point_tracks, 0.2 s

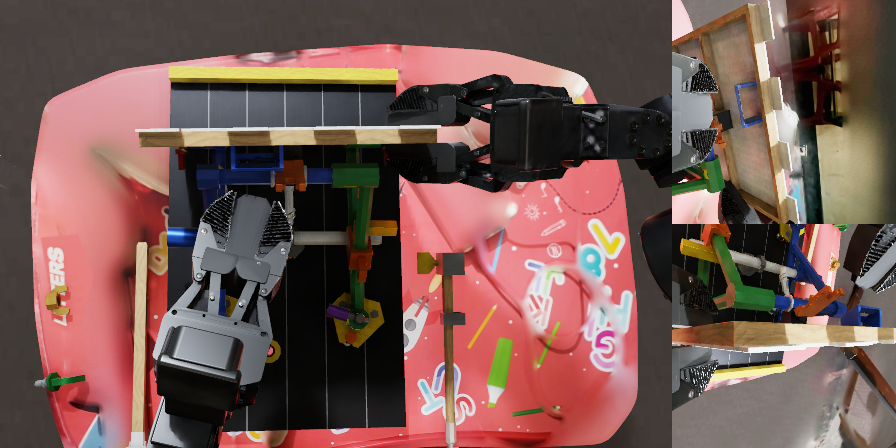R 61 -86 700, -77 -7 64, -1 -99 -12, 15. L -71 -10 616, 16 -82 54, 97 23 6, 0. Camera 858, 8 -14 -99
0: (513.7, 133.5, 0.623)
1: (399.0, 153.0, 0.702)
2: (398.9, 117.0, 0.698)
10: (216.5, 340.8, 0.551)
11: (263.5, 214.9, 0.617)
12: (240.6, 209.5, 0.615)

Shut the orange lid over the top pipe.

0: (513.7, 133.5, 0.624)
1: (399.0, 145.5, 0.701)
2: (398.9, 124.7, 0.699)
10: (259.6, 339.9, 0.549)
11: (286.5, 208.2, 0.612)
12: (262.9, 205.7, 0.611)
